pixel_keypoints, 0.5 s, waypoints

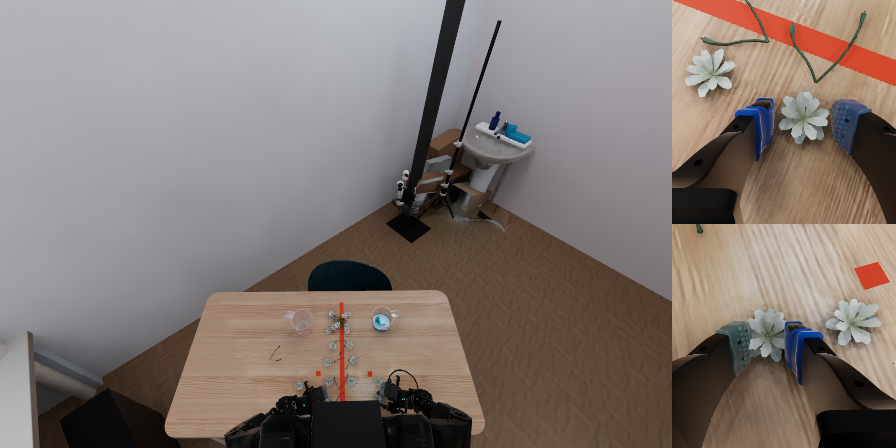R 162 657 1081, -70 31 65, 31 -68 66, 23. L -34 668 1077, 69 25 68, 38 67 -64, 40. Camera 1249, -2 -69 -72

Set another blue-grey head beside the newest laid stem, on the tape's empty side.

R570764500541767504544752497 L467774500496781495488751502
